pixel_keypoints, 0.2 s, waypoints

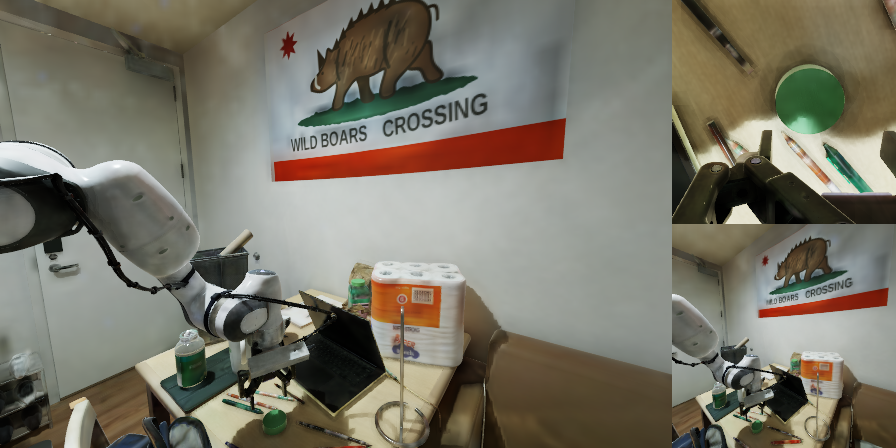R -174 457 694, 1 99 13, -87 7 -48, 79. Camera 599, -2 -99 -12

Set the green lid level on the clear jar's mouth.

R437713500457760517420793485
